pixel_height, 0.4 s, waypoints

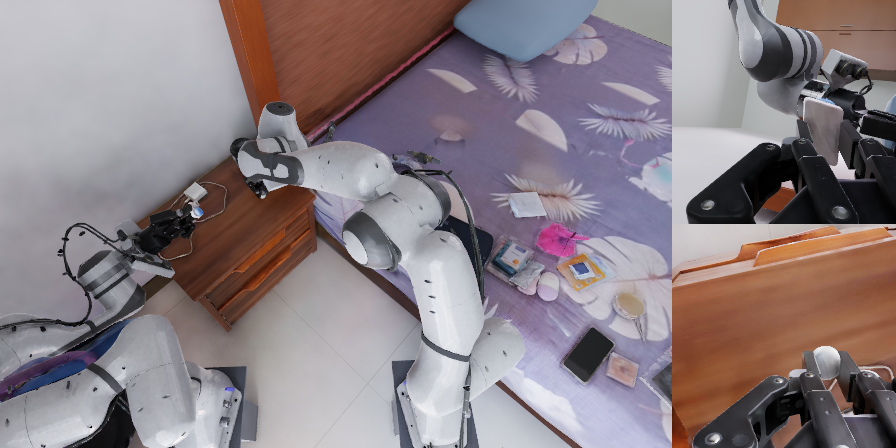R -241 996 709, -29 95 -7, -77 -27 -57, 22. L -398 881 564, 83 -42 37, 38 91 17, 29. Camera 1135, -1 86 51, 100 1 0

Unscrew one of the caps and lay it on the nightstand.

R269195065505516467478 L192212254500500500472
